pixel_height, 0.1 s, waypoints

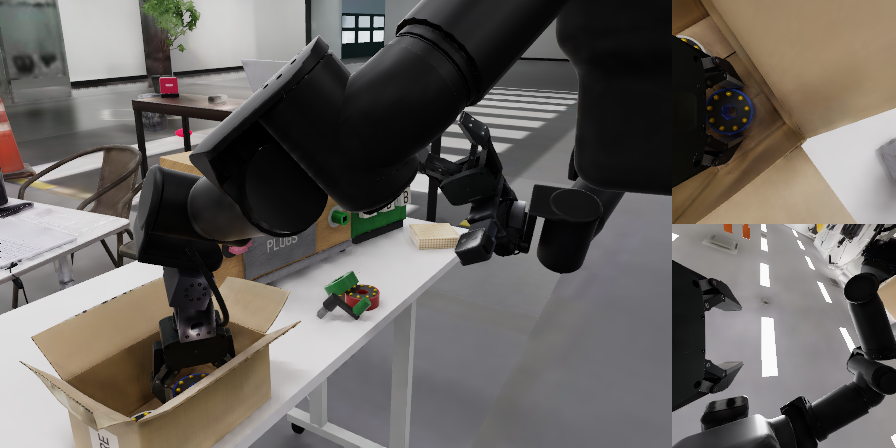R 146 141 807, -61 -78 -13, 71 -46 -53, 79. L -195 483 658, -7 98 18, 93 0 37, 74. Camera 500, 0 33 94, 100 0 0

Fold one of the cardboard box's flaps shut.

R436130359500500500501 L196380037500500500501
